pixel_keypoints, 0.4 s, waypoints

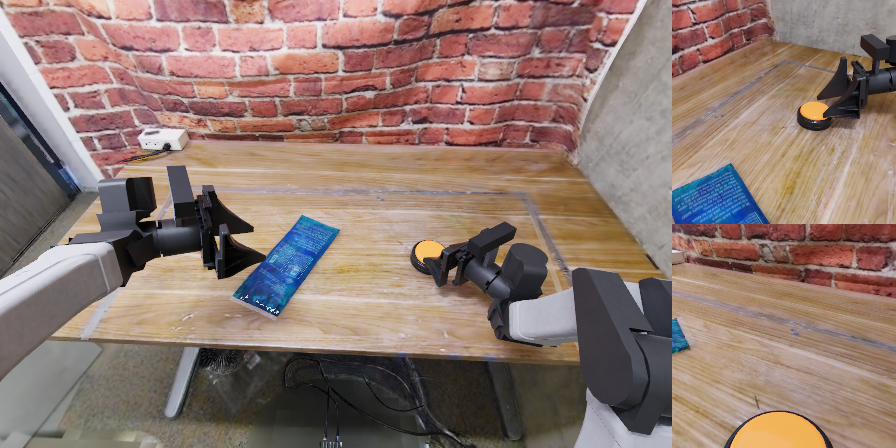R 239 73 722, -47 -51 72, 88 -35 33, 74. L -150 36 570, 87 -13 47, 44 64 -63, 74. Camera 616, 0 -69 -73

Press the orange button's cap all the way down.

R653589455592553470623532469 L345548500425557500411505500
